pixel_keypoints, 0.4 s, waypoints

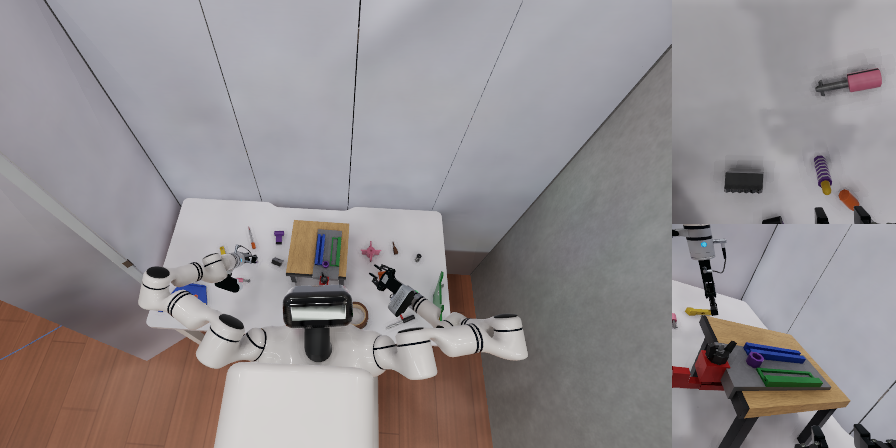R 143 171 1330, -63 -44 64, 50 -86 -9, 28. L -345 130 1497, 14 0 99, -96 -26 13, 25. Camera 1465, 0 -48 -88

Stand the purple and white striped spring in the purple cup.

R564598500537577500542564500 L409555541413548538427554537
